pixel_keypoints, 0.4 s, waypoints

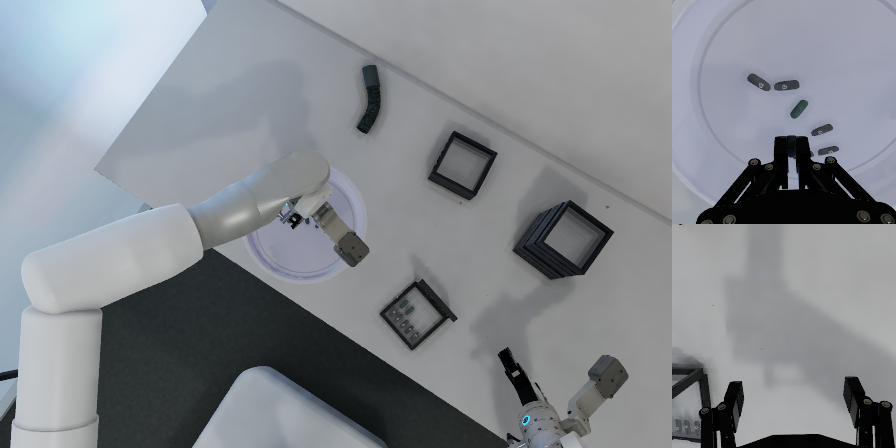R 307 246 1038, 8 -24 97, 63 77 14, 72. L -50 -23 1119, 0 13 99, -71 70 -9, 6. Camera 1158, 0 -13 -99

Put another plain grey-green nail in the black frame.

R699777500667689500699750500 L505522467498535472509529470
